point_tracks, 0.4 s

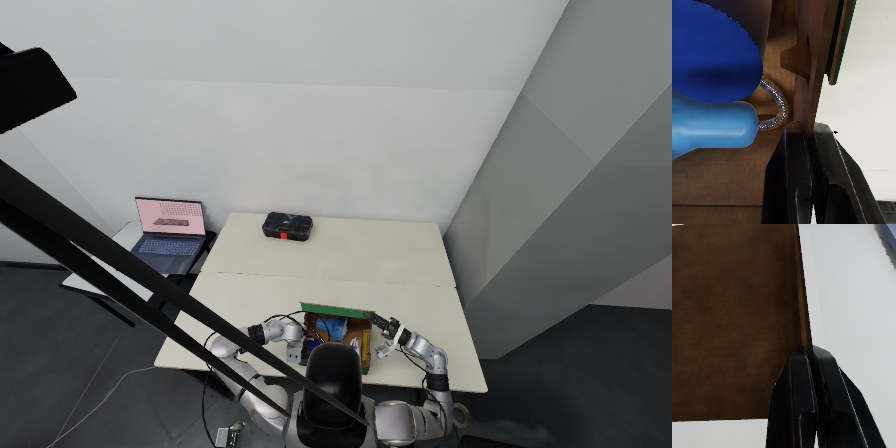R 99 284 791, -86 -45 26, -3 -45 -89, 2. L -122 395 927, 5 40 92, -99 -9 9, 2. Camera 1034, 0 -69 -72
0: (403.2, 336.4, 0.760)
1: (367.4, 315.4, 0.801)
2: (367.9, 314.5, 0.781)
10: (296.6, 331.7, 0.817)
11: (299.8, 331.5, 0.928)
12: (305.8, 332.3, 0.926)

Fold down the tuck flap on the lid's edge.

0: (401.5, 337.3, 0.781)
1: (366.9, 316.2, 0.807)
2: (367.2, 317.6, 0.787)
10: (296.6, 332.2, 0.817)
11: (299.9, 332.4, 0.927)
12: (305.3, 333.1, 0.925)
